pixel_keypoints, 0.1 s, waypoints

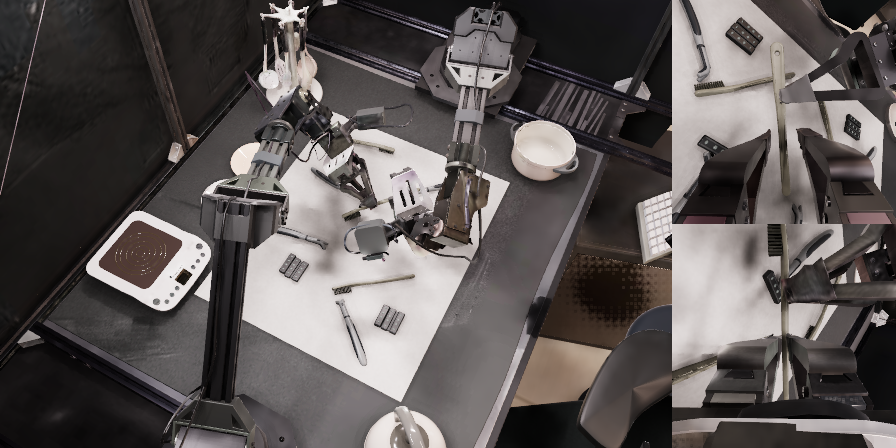R 105 -42 1129, -29 -24 93, -33 -88 -33, 3. L 64 -44 1139, 59 75 30, -6 40 -91, 22. Camera 989, 0 -56 -83

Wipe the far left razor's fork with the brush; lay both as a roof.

R595479479566478482563464485 L484374489523460496522444499
